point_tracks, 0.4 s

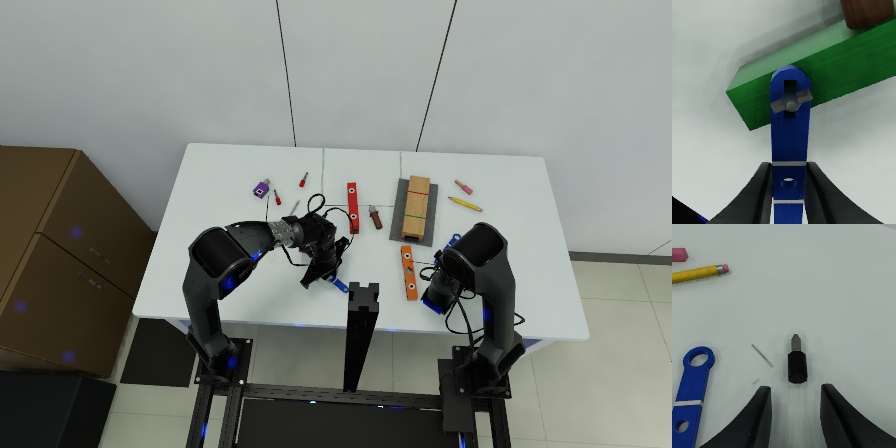R 370 104 1066, 60 -30 74, 72 60 -34, 28. L -17 135 1032, 13 58 80, 65 -66 37, 18. Camera 1016, -1 -49 -87
0: (455.3, 280.1, 0.976)
1: (464.1, 256.6, 1.074)
2: (478.9, 267.8, 1.057)
10: (322.1, 251.4, 0.936)
11: (334.1, 270.1, 1.039)
12: (324.8, 280.2, 1.025)

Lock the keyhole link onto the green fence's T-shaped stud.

0: (455.2, 280.0, 0.976)
1: (464.0, 256.5, 1.074)
2: (478.9, 267.8, 1.057)
10: (324.5, 248.6, 0.939)
11: (334.3, 268.0, 1.042)
12: (330.9, 274.3, 1.033)
